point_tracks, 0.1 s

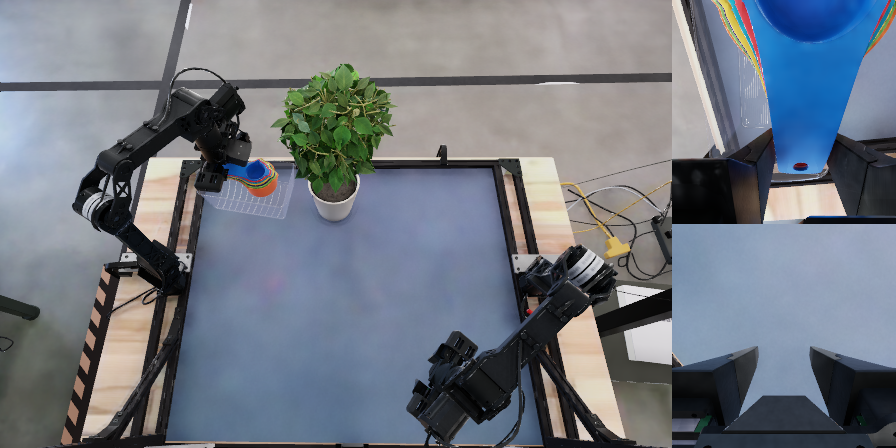R 190 314 865, -24 20 95, 59 -75 30, 46. L -277 -130 1011, 2 40 92, -13 91 -40, 32. Camera 1025, -1 -42 -91
0: (454.3, 380.8, 0.751)
1: (417.0, 384.8, 0.854)
2: (433.3, 358.1, 0.875)
10: (210.4, 143.9, 0.901)
11: (222.5, 180.9, 1.000)
12: (227.4, 163.1, 1.021)

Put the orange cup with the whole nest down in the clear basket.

0: (454.3, 380.8, 0.751)
1: (417.0, 384.8, 0.855)
2: (433.4, 358.1, 0.875)
10: (204.8, 134.3, 0.914)
11: (218.4, 166.7, 1.020)
12: (220.5, 160.1, 1.028)
